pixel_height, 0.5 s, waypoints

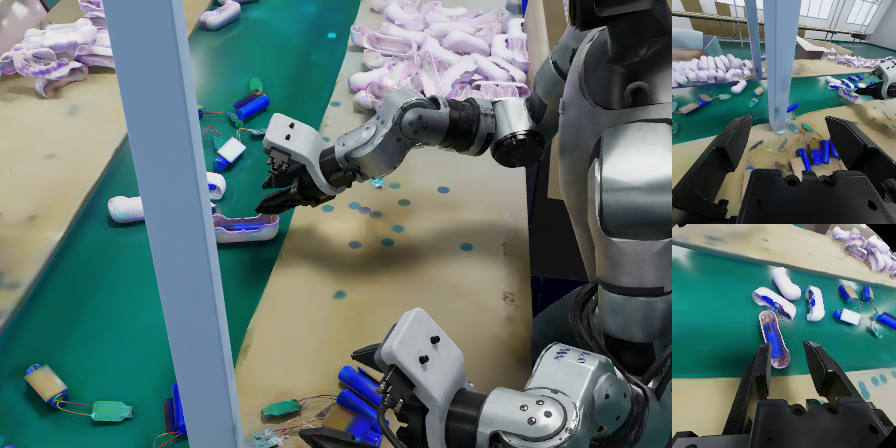R -87 668 938, -78 57 26, 20 -17 97, 35. L 3 554 503, -83 27 50, 49 -9 87, 82. Camera 721, 0 60 80, 100 0 0

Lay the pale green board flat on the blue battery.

R341162076497530566501 L340395168
